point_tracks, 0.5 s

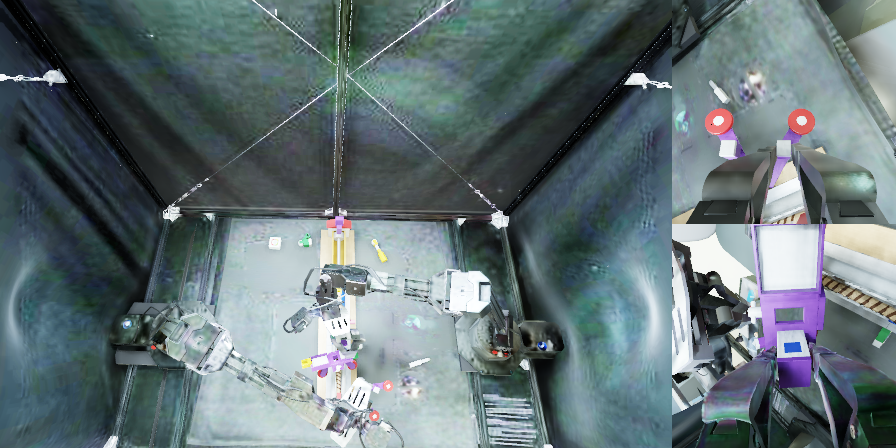R 19 316 969, 16 93 33, -18 -30 94, 22. L 79 470 967, 49 34 80, -45 89 -10, 12. Camera 1216, 2 -45 -89
0: (336.1, 306.4, 0.929)
1: (345.1, 351.3, 0.949)
2: (342.0, 341.5, 0.988)
10: (344.5, 409.4, 0.870)
11: (363.9, 412.4, 0.965)
12: (369.3, 400.9, 0.968)

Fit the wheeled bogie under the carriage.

0: (337.1, 307.2, 0.926)
1: (345.5, 349.6, 0.956)
2: (343.9, 344.8, 0.975)
10: (336.5, 409.9, 0.842)
11: (357.2, 407.3, 0.942)
12: (361.1, 400.3, 0.942)
